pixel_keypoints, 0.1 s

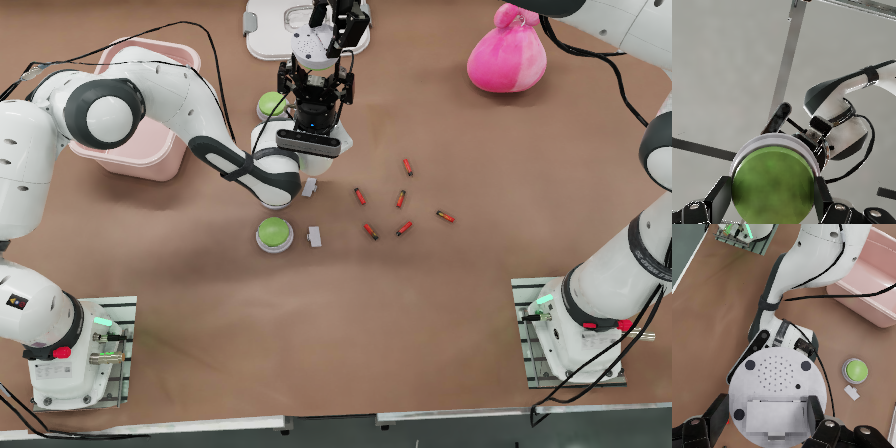R -18 -299 891, -30 52 80, -40 -83 39, 65. L -32 -279 931, 3 -40 -92, 99 17 -3, 66. Camera 1195, -1 -39 -92

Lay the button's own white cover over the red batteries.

R512121475499234480480182478 L482318500496258501468251500
